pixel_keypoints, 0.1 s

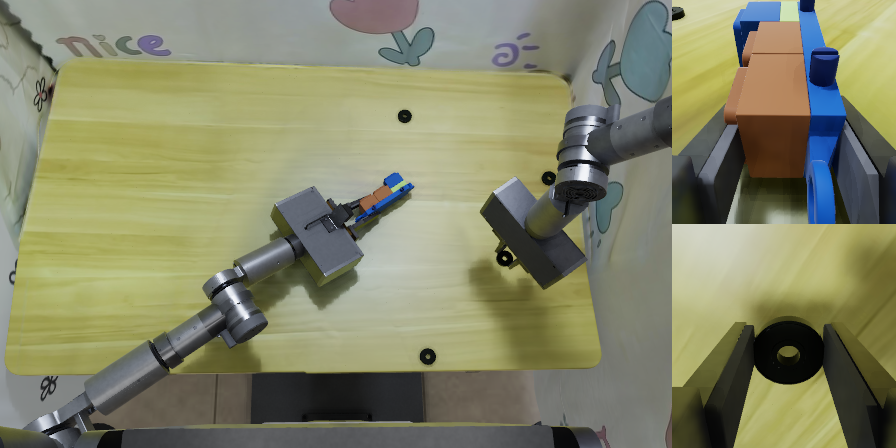R 282 52 949, 0 33 95, 57 78 -27, 25. L 56 -27 1034, 78 -40 49, 57 78 -26, 27. Camera 995, 0 -32 -95

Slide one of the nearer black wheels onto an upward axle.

R697508483667531483679554487 L478519500537489502526467498
